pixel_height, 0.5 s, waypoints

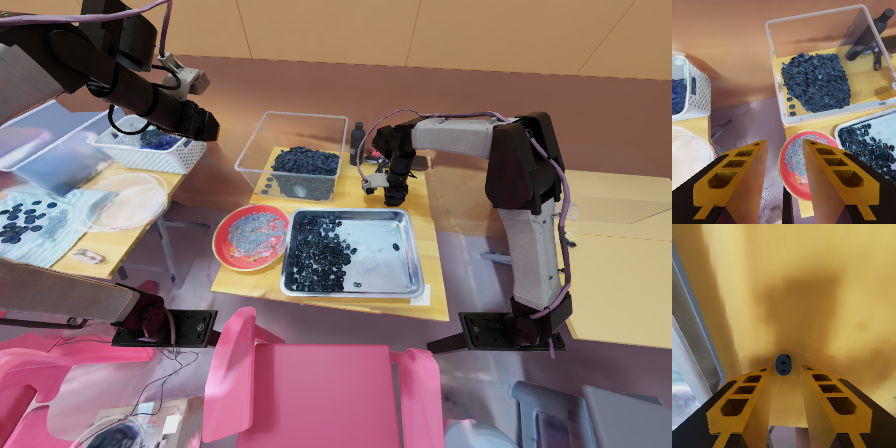R 177 544 464, 0 100 -1, 0 1 100, 26. L -290 286 441, 17 81 57, 96 0 -29, 35. Camera 558, 0 83 56, 100 0 0

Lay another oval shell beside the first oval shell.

R394195055500497497501 L206132272500500500499
